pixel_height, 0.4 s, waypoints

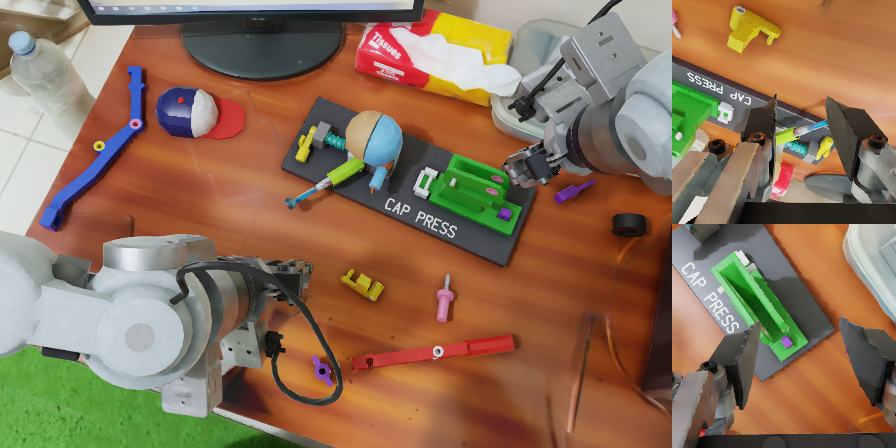R 218 674 299, -12 95 30, 86 -6 52, 49. L -47 716 178, 32 88 36, -95 27 17, 30. Camera 842, 0 95 31, 100 0 0

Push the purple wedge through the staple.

R540164148508554501501 L174221186496498510501
